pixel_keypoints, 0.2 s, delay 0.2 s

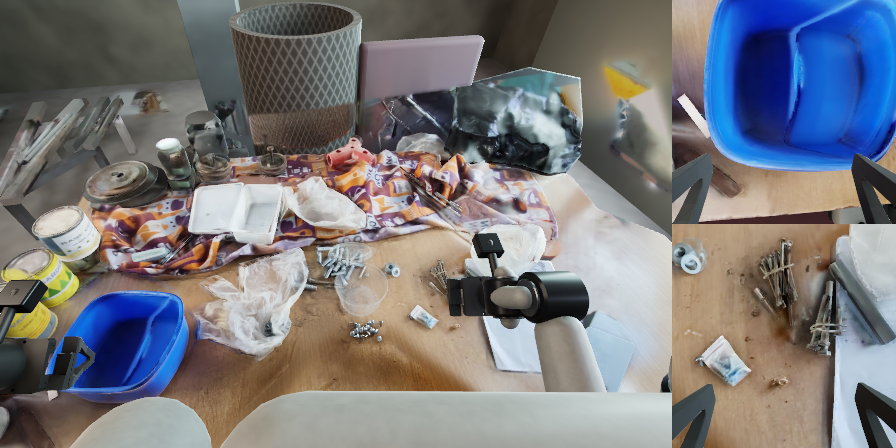R 270 142 656, -1 21 98, 100 -2 2, 89. L -426 207 508, -2 30 95, 100 -1 2, 89. Base. Camera 688, 0 -70 -71

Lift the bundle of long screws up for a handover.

R666607500608608500662606500 L148716500 B519498497
